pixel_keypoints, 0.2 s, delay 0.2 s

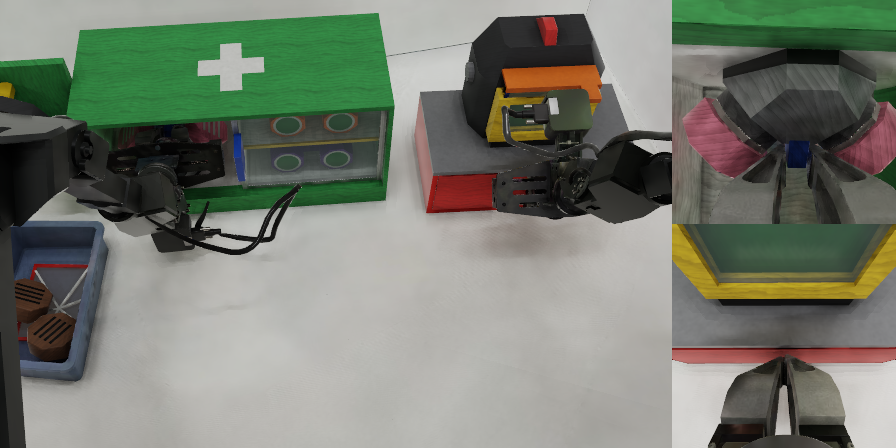R 255 -48 937, -3 -11 99, 100 -5 3, 0. L -219 -121 962, -9 -52 85, -100 8 -6, 12. Camera 826, 0 -55 -83

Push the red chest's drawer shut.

R732446499691437499707436499 L323421501316360501352357502
